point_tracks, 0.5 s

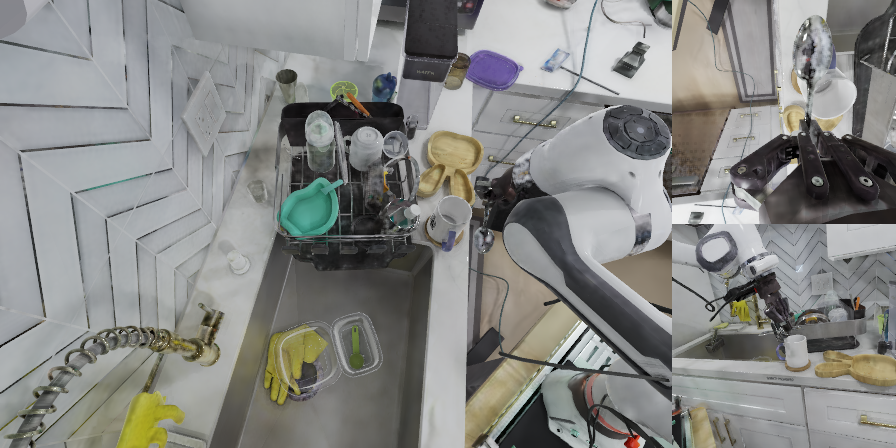R 324 -48 694, 0 16 99, -96 -26 4, 9. Camera 765, 0 -45 -89
0: (522.1, 185.7, 0.576)
1: (497.0, 203.0, 0.693)
2: (483.4, 199.4, 0.695)

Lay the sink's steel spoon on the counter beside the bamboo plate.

0: (521.0, 144.9, 0.611)
1: (494.1, 167.6, 0.730)
2: (485.3, 165.3, 0.730)
